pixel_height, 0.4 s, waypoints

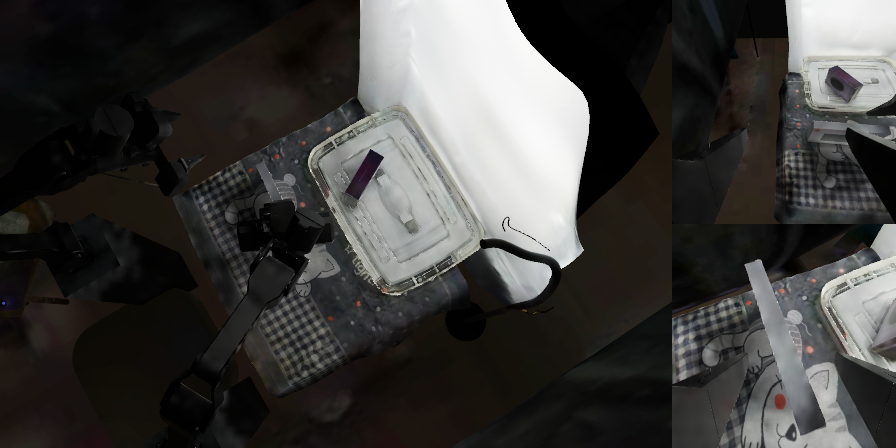R -103 1173 221, -10 76 64, 99 3 12, 73. L -271 1006 335, 66 64 40, 52 0 -86, 85. Camera 1284, 0 99 17, 100 0 0

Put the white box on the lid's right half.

R285216083500500500501
